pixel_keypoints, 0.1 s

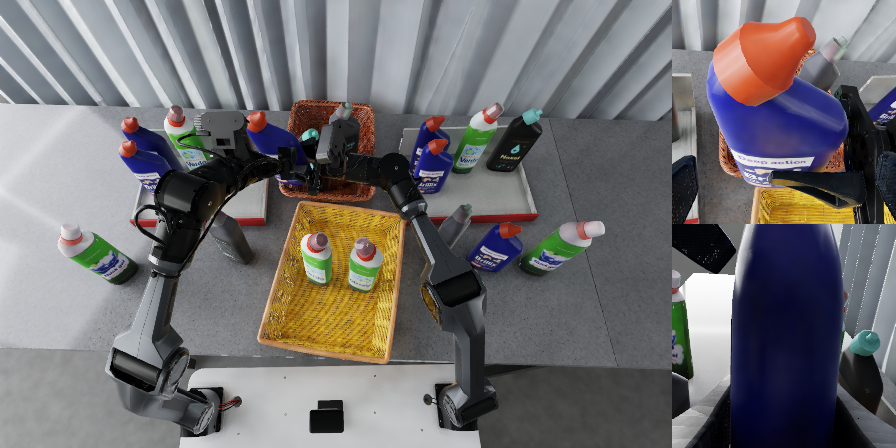R -104 -136 786, -98 -13 12, 17 -90 39, 43. L -128 -128 698, 28 -41 87, 96 5 -28, 100. Camera 926, 1 -44 -90

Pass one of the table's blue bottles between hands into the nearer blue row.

R507412499449409511452397490 L401423516465395514403394513
